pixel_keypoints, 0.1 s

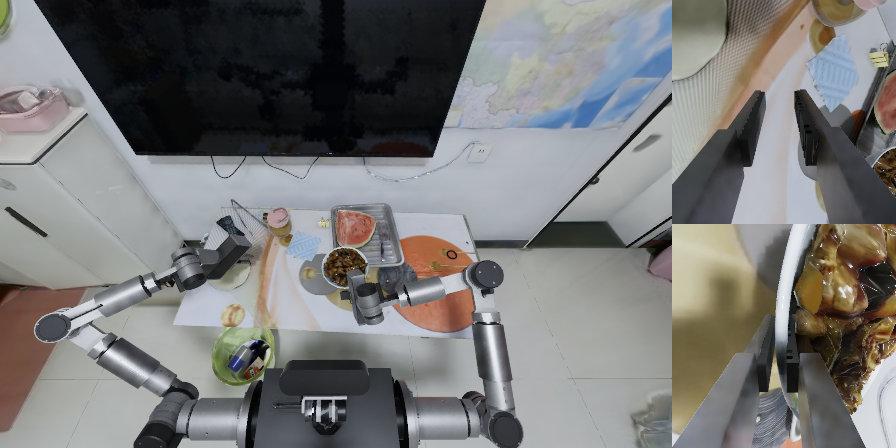R 54 229 1029, -16 -6 99, -16 -98 -9, 7. L -320 128 1003, 25 15 96, 70 -71 -7, 20. Camera 1027, 0 -63 -78

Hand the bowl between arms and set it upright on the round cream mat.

R506605503501592502500587502 L400565473425560472420570473
